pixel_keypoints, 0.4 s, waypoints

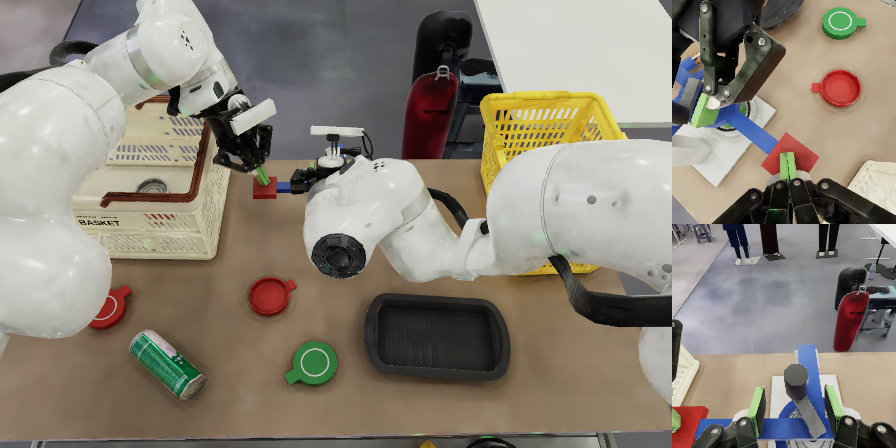R -11 -104 927, -4 -42 91, 100 -3 3, 60. L -137 -85 924, 40 79 46, -68 59 -43, 0. Camera 864, 2 -57 -82

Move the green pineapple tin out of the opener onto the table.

R498497453467455458526454459 L396352508424440508431432508
